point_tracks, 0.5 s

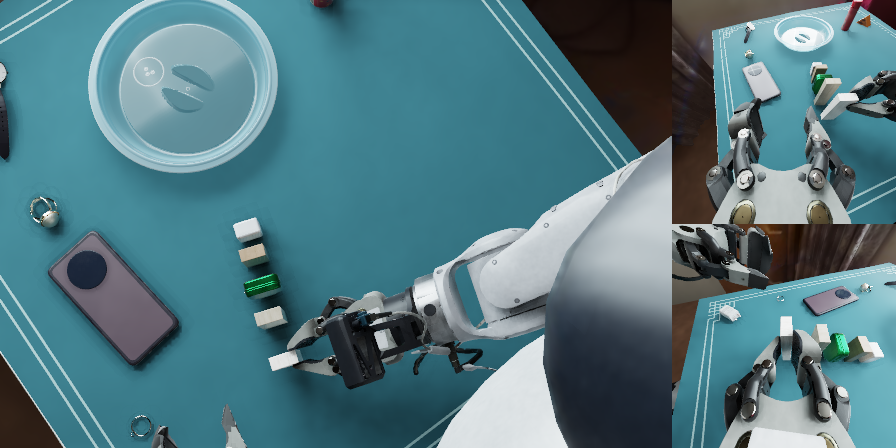R -42 144 912, -91 34 22, -31 -94 15, 14. L -144 210 868, -27 -81 51, 96 -29 5, 55. Camera 1015, 0 -16 -99
0: (400.0, 321.2, 0.885)
1: (302.8, 371.0, 0.909)
2: (293.2, 340.9, 0.915)
10: (221.1, 542.3, 0.806)
11: (232.7, 415.1, 0.870)
12: (163.3, 436.6, 0.866)

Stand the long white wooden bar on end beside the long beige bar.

0: (398.0, 322.5, 0.900)
1: (298.8, 362.9, 0.923)
2: (293.7, 345.5, 0.926)
10: (221.1, 542.3, 0.806)
11: (232.6, 415.2, 0.870)
12: (163.4, 436.7, 0.866)
